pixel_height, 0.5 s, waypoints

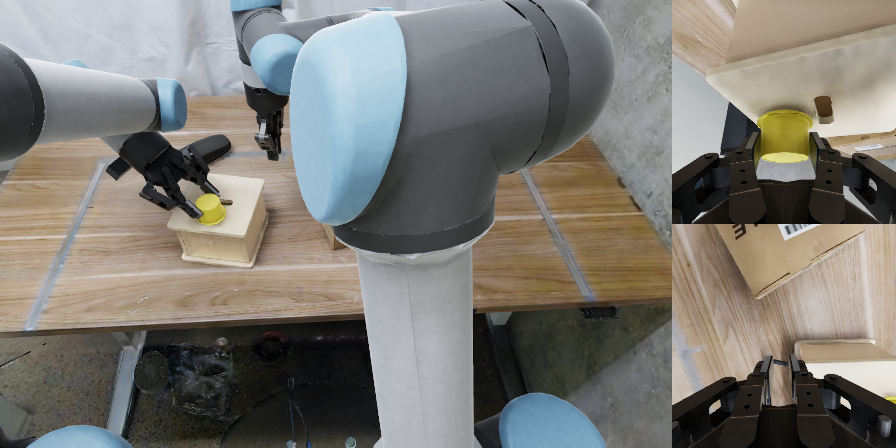R -118 562 679, 0 100 0, -14 0 -99, 16. L -241 589 561, 68 65 -33, 43 1 90, 42. Camera 736, 0 76 65, 100 -1 0

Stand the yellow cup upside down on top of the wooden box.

R274148174500500500499 L203203143500500500522
